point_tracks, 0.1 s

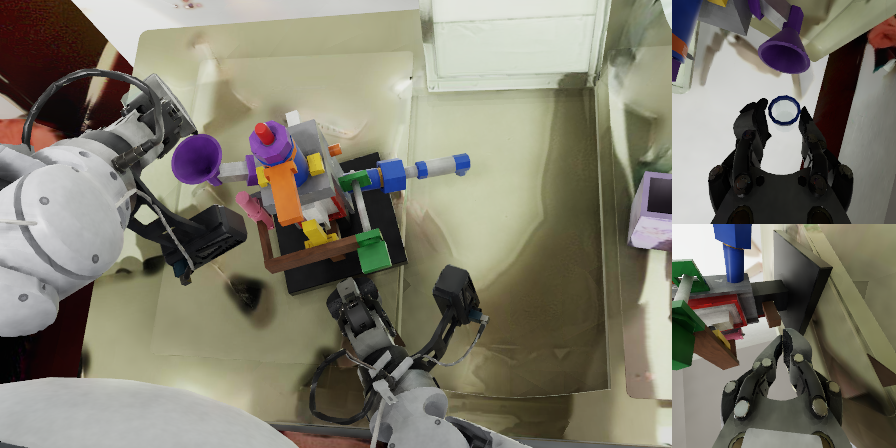R 12 71 839, -33 -67 67, 35 57 74, 0. L -170 -98 671, 9 -46 88, -83 46 33, 39. Camera 847, -23 -33 -92
0: (386.0, 369.2, 0.759)
1: (343.7, 281.1, 0.832)
2: (349.5, 290.0, 0.846)
10: (100.7, 168.6, 0.566)
11: (126.6, 132.6, 0.681)
12: (174.1, 100.1, 0.662)

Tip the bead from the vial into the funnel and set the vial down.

0: (386.0, 369.1, 0.759)
1: (343.7, 281.0, 0.832)
2: (349.6, 289.9, 0.846)
10: (59.0, 157.3, 0.566)
11: (111.9, 123.2, 0.679)
12: (126.7, 110.6, 0.672)
